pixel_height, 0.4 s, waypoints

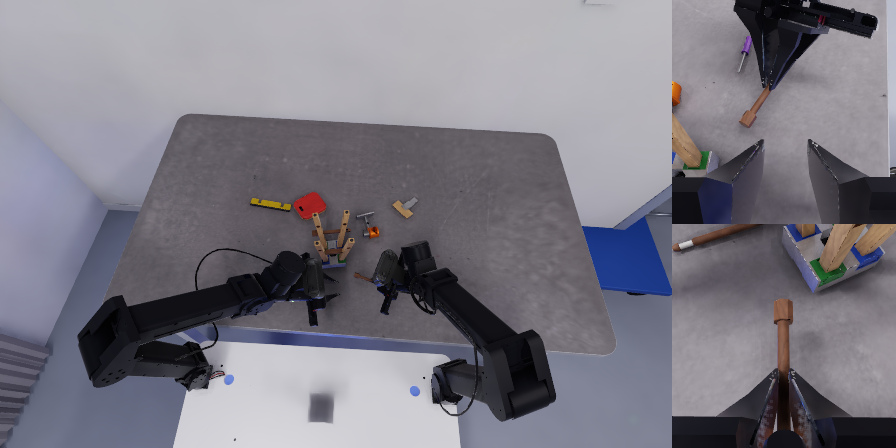R 107 913 355, -56 77 30, 38 -8 92, 7. L -3 853 312, 77 60 22, 14 17 -98, 28. Camera 973, 0 86 50, 100 0 0

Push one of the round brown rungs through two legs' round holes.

R371286076504465505493 L334289119500500500501
